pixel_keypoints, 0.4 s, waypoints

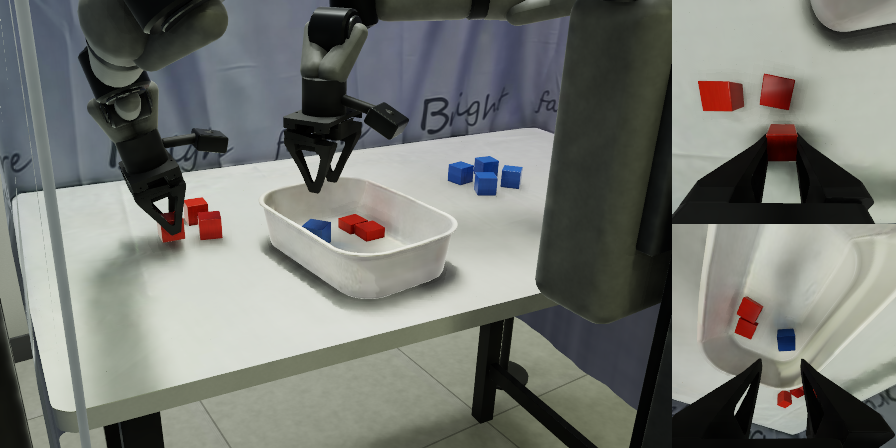R -17 -60 891, -2 92 38, -46 33 -82, 47. L -228 -2 924, 22 85 48, 42 35 -83, 29. Camera 390, 0 -92 -39

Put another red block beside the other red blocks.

R485335507499454508473479505 L305387503339512507333497497
